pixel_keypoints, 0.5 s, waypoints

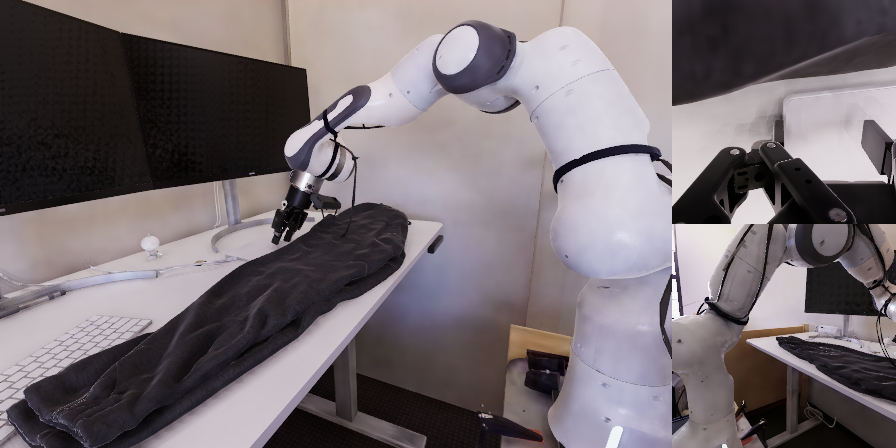R -159 48 954, -40 90 19, -38 2 -92, 60. Camera 297, -4 -97 -25

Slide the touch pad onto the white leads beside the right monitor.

R455467506448520513430524507
